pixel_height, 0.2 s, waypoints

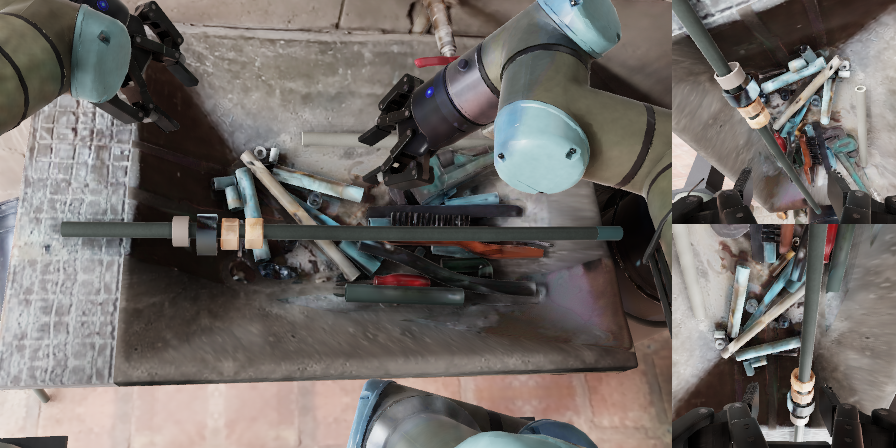R 132 691 386, -47 88 -2, 4 0 -100, 52. L -107 664 432, 62 76 -19, 29 0 96, 62. Camera 989, 11 91 39, 99 -12 0

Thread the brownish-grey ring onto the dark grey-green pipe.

done
